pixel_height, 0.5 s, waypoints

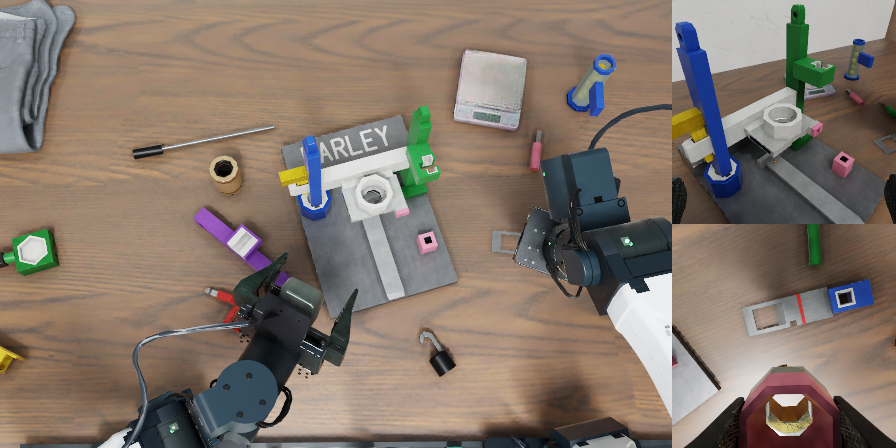R 264 768 237, 11 93 34, 94 1 -34, 40. L -23 735 184, 46 20 86, 88 -1 -47, 90. Camera 925, 0 95 33, 100 0 0

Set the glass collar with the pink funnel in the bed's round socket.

R407198205503465499460 L316281190500500500501
